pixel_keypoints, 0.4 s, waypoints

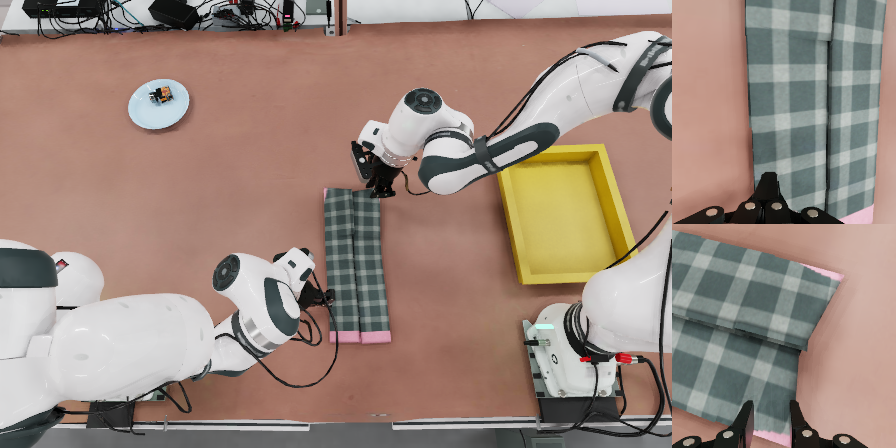R 99 -93 1085, -21 42 88, -31 -88 35, 29. L -21 193 985, 49 31 81, 87 -21 -45, 0. Camera 1028, -2 -36 -93

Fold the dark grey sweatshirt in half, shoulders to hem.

R545417525534464522528438524 L472606524502615521493618524
